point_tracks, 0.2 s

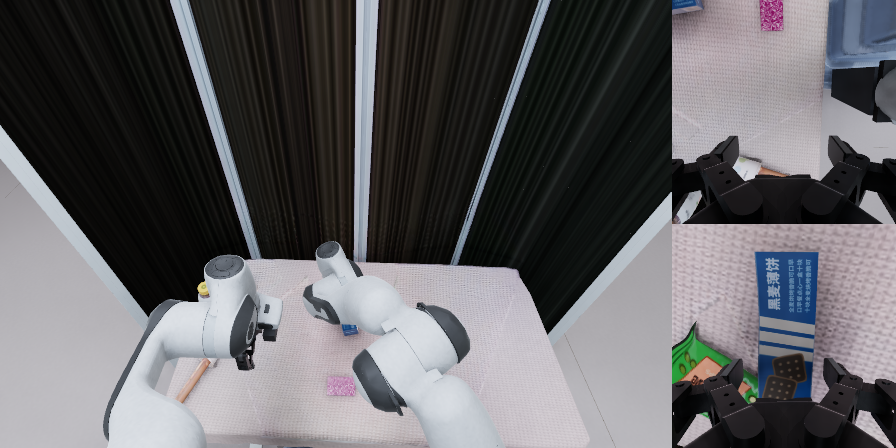R 37 281 1257, 18 63 75, -97 22 5, 76. L -203 308 881, 0 70 71, -5 71 -70, 85. Camera 1151, -2 -70 -72
0: (340.4, 286.3, 1.167)
1: (359.7, 300.5, 1.254)
2: (333.1, 306.1, 1.259)
10: (245.3, 323.4, 0.796)
11: (249.4, 369.0, 0.844)
12: (258.4, 328.5, 0.918)

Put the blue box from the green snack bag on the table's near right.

0: (339.8, 285.5, 1.170)
1: (354.2, 300.1, 1.260)
2: (336.7, 303.6, 1.263)
